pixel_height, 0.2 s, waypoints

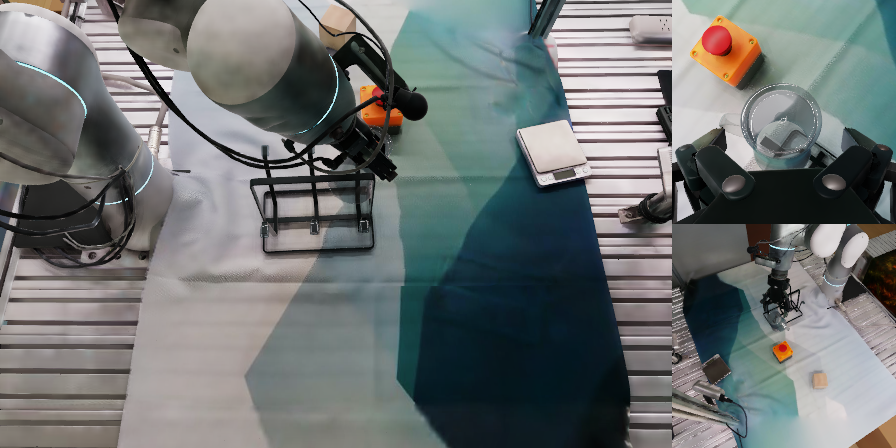R 39 687 419, 29 90 32, 63 7 -77, 92. Camera 831, -2 92 38, 100 2 0

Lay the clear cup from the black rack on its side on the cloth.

R368148131500499501501
